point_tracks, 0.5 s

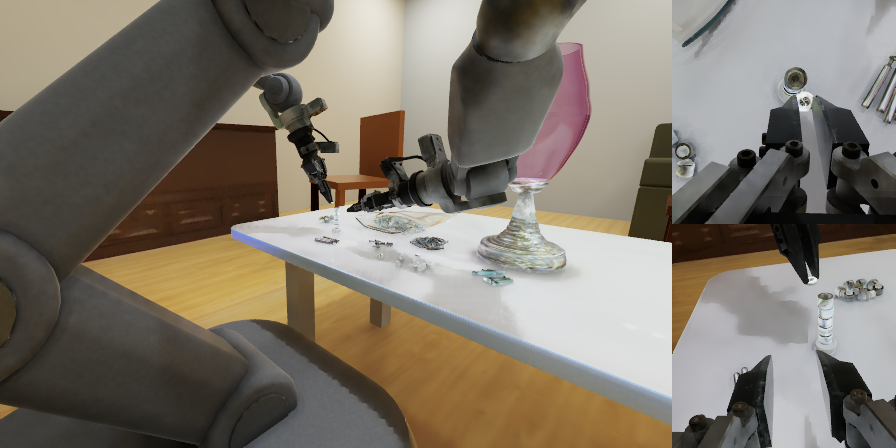R 44 -35 734, -65 18 74, 72 -16 68, 28. L -16 -63 826, 41 91 10, -27 22 -94, 10. Camera 217, 0 -97 -23
0: (395.6, 196.8, 0.646)
1: (347.6, 210.5, 0.718)
2: (361.7, 207.9, 0.751)
10: (310.8, 157.4, 0.814)
11: (328.1, 200.7, 0.812)
12: (331.4, 199.0, 0.840)

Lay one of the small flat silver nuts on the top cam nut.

0: (388.7, 198.9, 0.660)
1: (342.2, 212.1, 0.731)
2: (356.5, 209.4, 0.765)
10: (310.3, 157.8, 0.820)
11: (327.8, 200.7, 0.819)
12: (330.6, 199.2, 0.843)
